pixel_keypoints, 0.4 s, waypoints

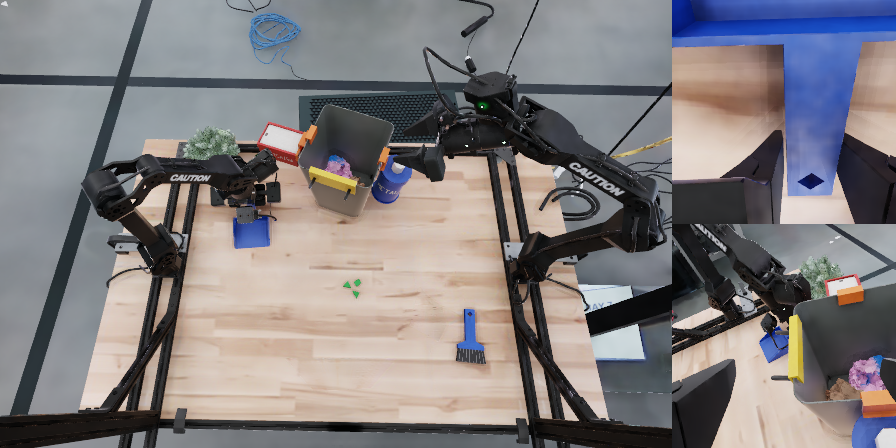R 134 -152 790, -86 4 51, 32 -73 60, 79. L -236 -68 1131, -2 15 99, -100 7 -3, 24. Camera 1031, 0 -40 -92

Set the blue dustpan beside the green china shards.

R631370500562410497574360502 L406445486411459488419459487
